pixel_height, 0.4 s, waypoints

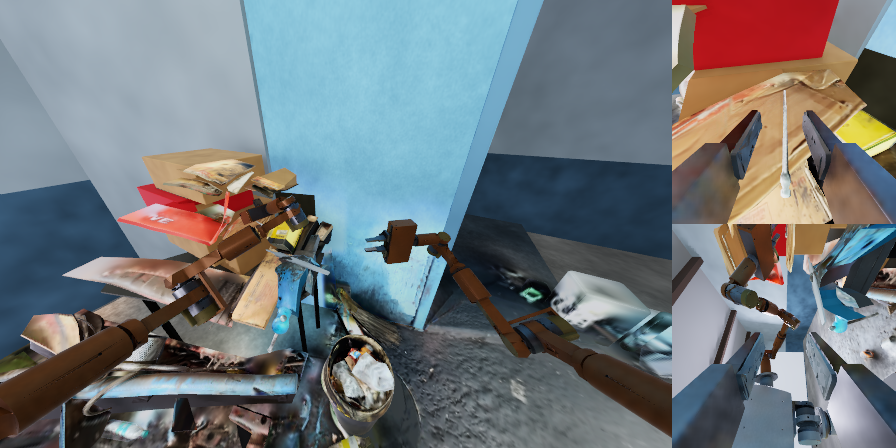R 114 377 525, -99 0 -17, -1 100 0, 30. L -326 345 688, -65 46 60, 68 0 73, 30. Base. Camera 739, 0 49 87, 100 0 0

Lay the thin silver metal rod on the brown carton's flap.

R369245362500500500501 L261225407510533509500 B500500500
